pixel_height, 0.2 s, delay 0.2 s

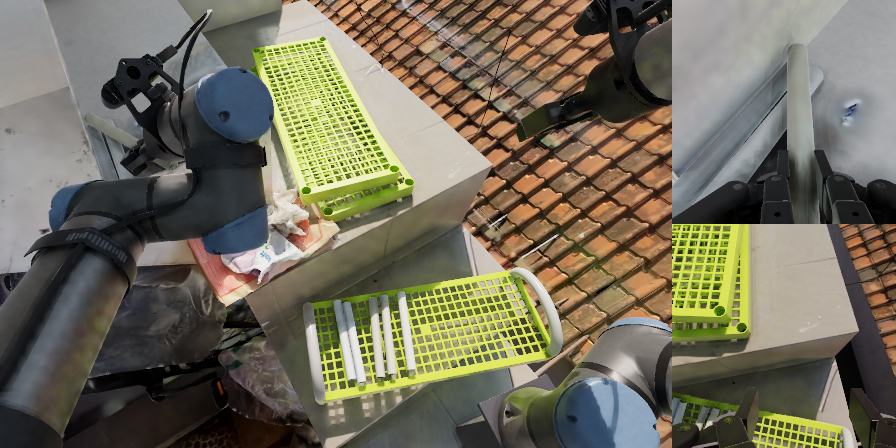R 300 377 406, -17 88 44, 94 1 34, 61. L -320 428 423, -72 58 38, 47 0 88, 19. Camera 911, -1 84 54, 100 1 0

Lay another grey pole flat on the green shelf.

R541128534500500500499 L145147487500500500481
